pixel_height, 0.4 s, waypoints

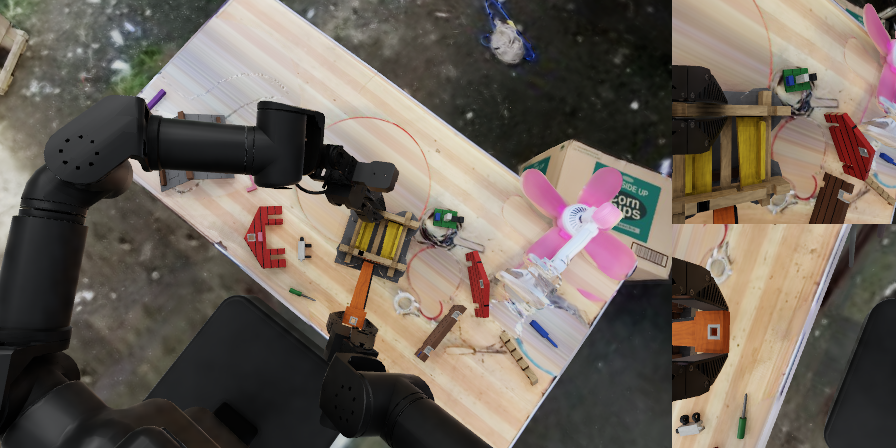R 35 887 -54, 9 97 24, -95 1 31, 46. L 90 874 186, 47 87 -16, -32 0 -95, 12. Camera 985, 0 98 18, 100 0 0

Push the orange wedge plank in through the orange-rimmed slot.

R354318097500500501455 L377211111500500500488
